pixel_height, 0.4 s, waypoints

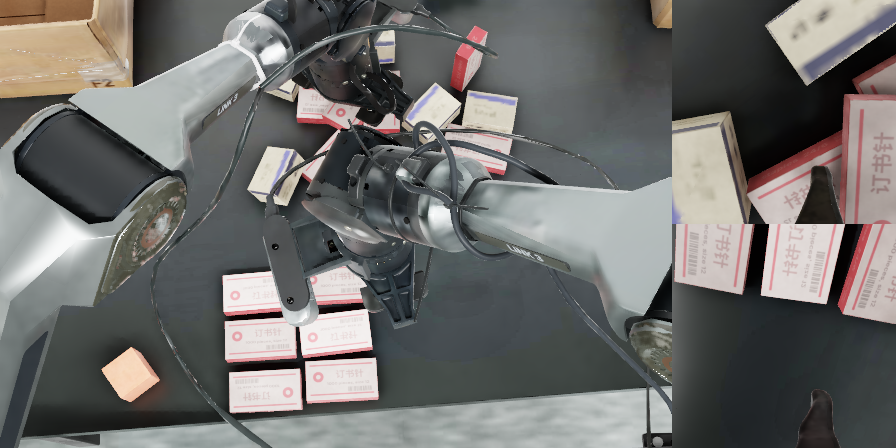R 16 767 210, 10 99 2, -26 0 97, 55. L -15 814 398, 8 99 13, 84 0 -54, 52. Camera 853, -4 95 31, 100 4 0

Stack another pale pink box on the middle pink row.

R386262085500500500501 L355097036500501499499
